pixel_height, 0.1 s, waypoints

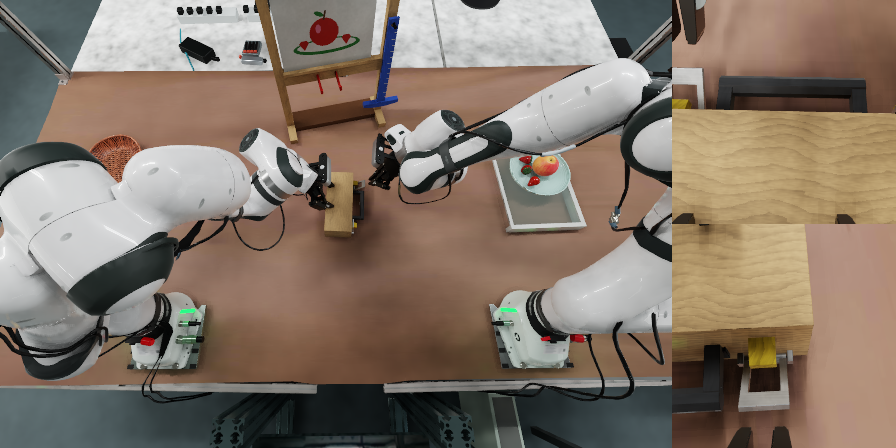R 113 869 492, -45 89 5, 8 -1 100, 13. L -29 861 431, 53 85 0, -2 1 -100, 71. Camera 928, -1 93 36, 100 1 0

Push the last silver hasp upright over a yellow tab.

R375185033498496498493 L333198060499501502499
